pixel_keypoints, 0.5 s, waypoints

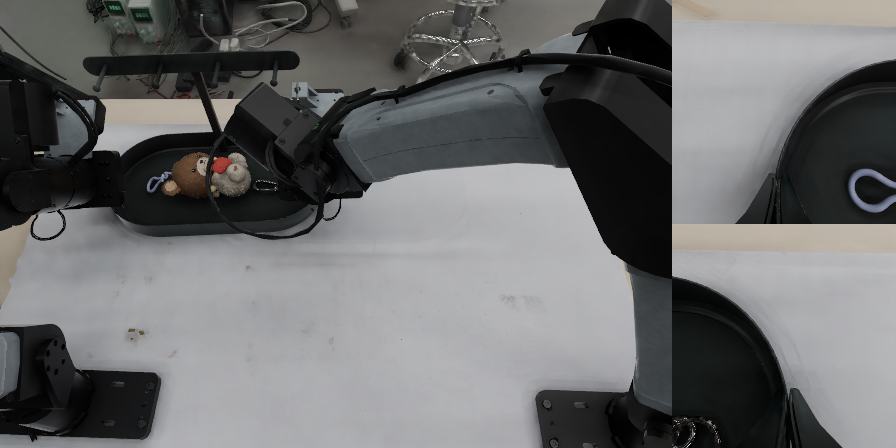R -19 -74 652, 1 -14 99, 100 -3 -1, 4. L -311 -64 642, -4 -16 99, 100 -4 3, 3. Camera 554, -1 -50 -86

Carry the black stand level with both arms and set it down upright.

R484430504471423504505422503 L229446508294436507259438507
